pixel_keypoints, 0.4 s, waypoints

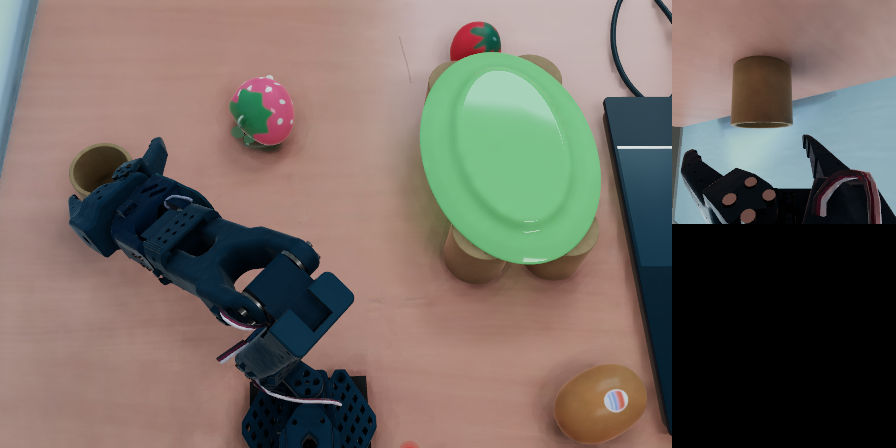R -211 -32 659, -63 -23 74, -66 66 -36, 78. Camera 650, 0 -45 -89

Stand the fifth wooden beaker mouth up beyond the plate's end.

R302463539300394549215502549
